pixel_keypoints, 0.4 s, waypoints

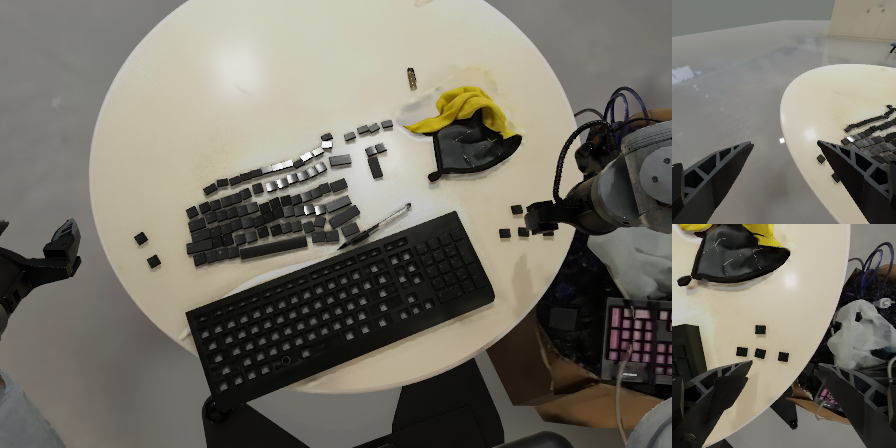R 326 0 801, -4 17 98, 99 -12 6, 79. L -378 4 700, -3 -54 84, 100 -1 3, 79. Camera 798, 0 -38 -93

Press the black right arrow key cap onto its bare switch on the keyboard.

R766483502692518502758504500
